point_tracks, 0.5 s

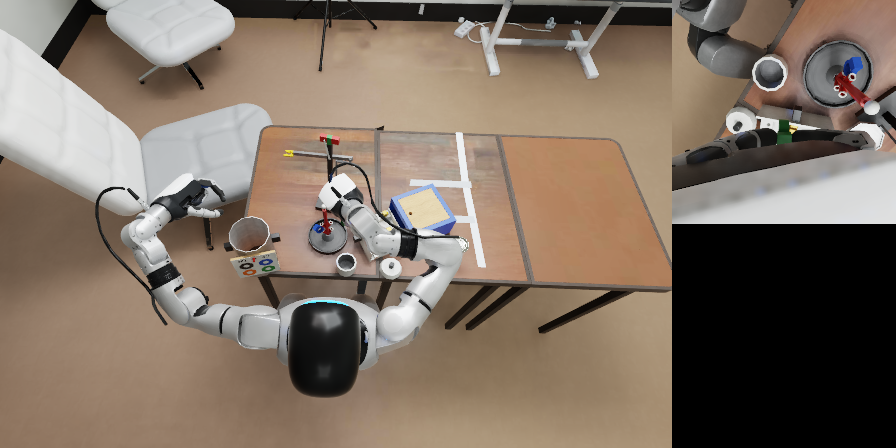R 22 -14 970, 11 53 84, -52 -69 50, 11, tips -19 123 165, -20 144 169, -20 111 95, -39 113 88, -57 125 83. L -293 -47 946, 77 30 57, 1 -89 45, 25, tips 5 116 169, 5 154 172, 13 112 98, 34 115 95, 53 125 92. Camera 1067, 0 -49 -87
0: (339.8, 191.3, 0.869)
1: (347.5, 223.0, 0.963)
2: (341.1, 214.8, 0.978)
3: (-0.019, 0.123, 0.165)
4: (-0.020, 0.144, 0.169)
5: (-0.020, 0.111, 0.095)
6: (-0.039, 0.113, 0.088)
7: (-0.057, 0.125, 0.083)
10: (173.5, 189.0, 0.878)
11: (222.6, 197.9, 0.956)
12: (219.9, 213.2, 0.936)
13: (0.005, 0.116, 0.169)
14: (0.005, 0.154, 0.172)
15: (0.013, 0.112, 0.098)
16: (0.034, 0.115, 0.095)
17: (0.053, 0.125, 0.092)

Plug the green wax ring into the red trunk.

0: (299.7, 188.3, 0.879)
1: (322.1, 216.7, 0.967)
2: (317.1, 210.2, 0.984)
3: (-0.019, 0.123, 0.166)
10: (173.5, 189.0, 0.878)
11: (222.7, 197.0, 0.957)
12: (219.7, 214.1, 0.934)
